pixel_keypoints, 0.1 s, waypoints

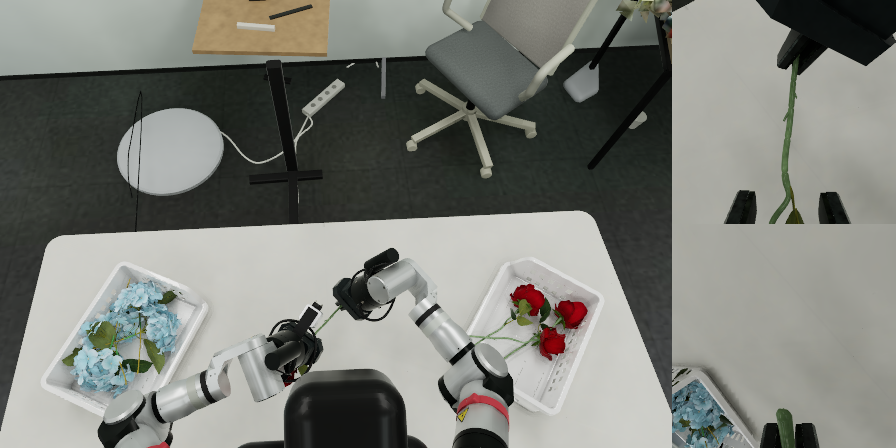R 15 215 1285, -49 36 79, 67 74 7, 5. L -68 282 1191, 37 -1 93, 81 49 -31, 35. Camera 1417, 0 -46 -89

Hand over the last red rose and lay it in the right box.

R530603500504616500508623500 L449690500481682499462660501
